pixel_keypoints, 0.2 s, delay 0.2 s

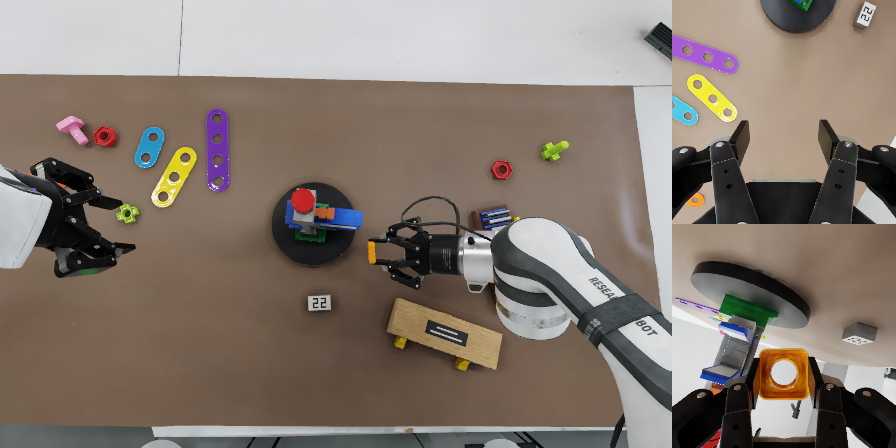R 79 54 668, -88 -1 47, 7 99 14, 42. L -302 4 466, 16 14 98, 38 91 -19, 66. Camera 765, 2 -16 -99

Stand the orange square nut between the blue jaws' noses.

R583544507523529506523544488 L196481500293548499278461501
